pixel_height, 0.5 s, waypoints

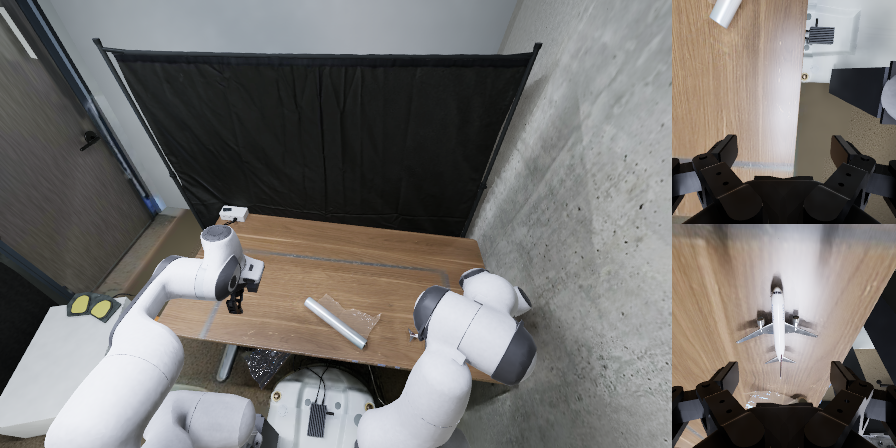R 443 1045 439, -52 85 3, -6 0 -100, 85. L -279 836 448, -1 100 0, -7 0 -100, 85. Camera 1151, 2 72 69, 100 -3 0

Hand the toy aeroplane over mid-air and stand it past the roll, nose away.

R443331086501498503500
